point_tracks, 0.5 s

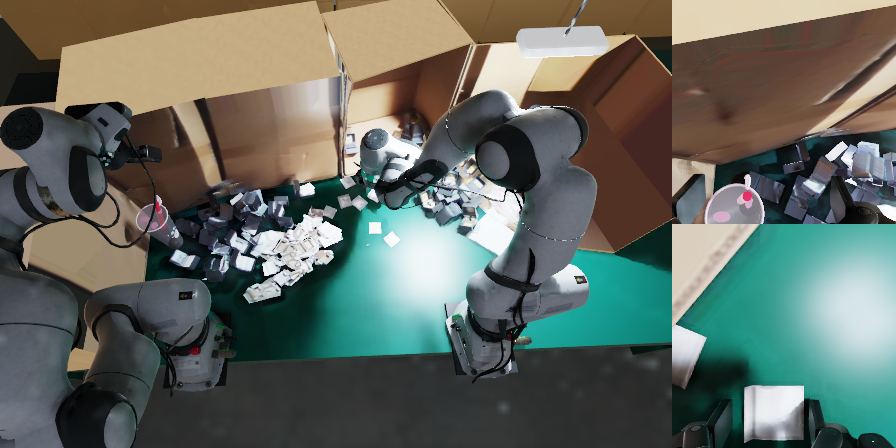R 135 -105 1323, 9 33 94, 83 50 -26, 59. L -479 -155 932, 1 -3 100, 100 -9 -1, 89. Camera 1156, -1 -44 -90
0: (374.8, 178.3, 1.210)
1: (365.2, 188.3, 1.333)
2: (384.6, 199.2, 1.313)
10: (111.2, 152.9, 0.812)
11: (162.7, 158.6, 0.931)
12: (118.6, 162.6, 0.933)

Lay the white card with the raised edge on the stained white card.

0: (375.5, 179.1, 1.209)
1: (365.8, 189.0, 1.332)
2: (385.2, 199.9, 1.311)
